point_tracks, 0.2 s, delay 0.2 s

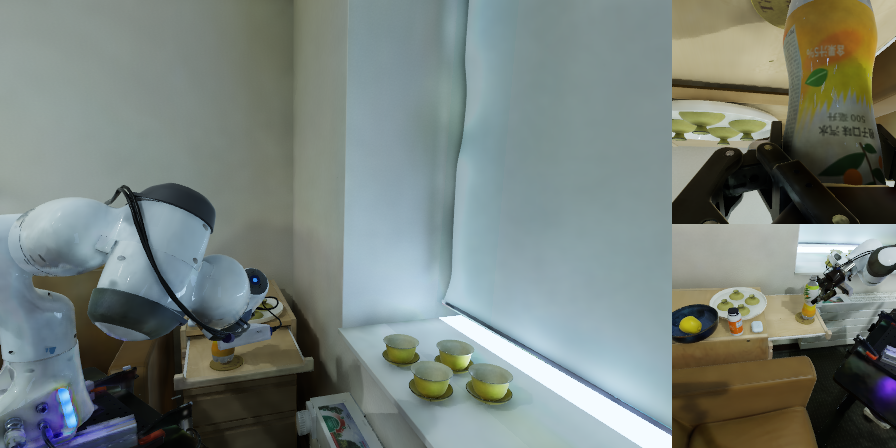R -332 295 1164, -42 49 76, -87 2 -50, 61. Camera 558, -1 -99 -13
0: (231.9, 311.7, 1.072)
1: (236.4, 322.7, 1.184)
2: (208.5, 326.8, 1.144)

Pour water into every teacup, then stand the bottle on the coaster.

0: (233.1, 310.3, 1.078)
1: (231.4, 321.7, 1.181)
2: (217.8, 324.4, 1.161)
